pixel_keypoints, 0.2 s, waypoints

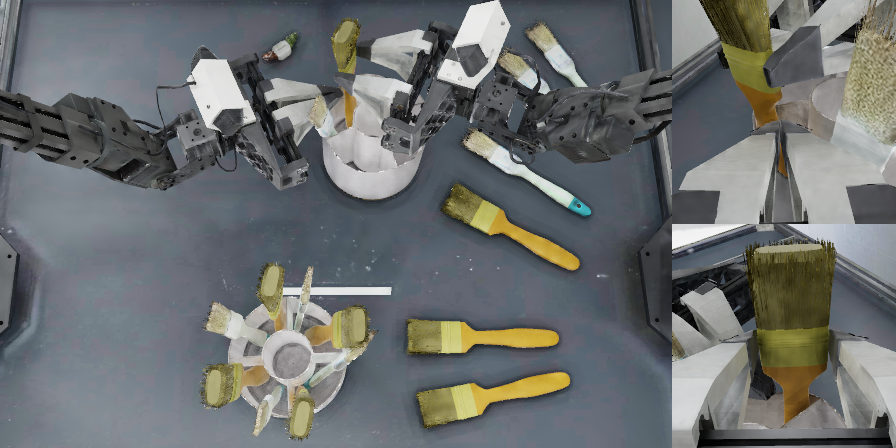R 18 -175 752, -92 -34 21, 40 -82 41, 37. L -12 -140 782, 90 -37 23, 42 87 -26, 0. Camera 822, 0 -28 -96

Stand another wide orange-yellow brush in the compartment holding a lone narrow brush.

R622319503515283516522264495 L387385519486350529479329529
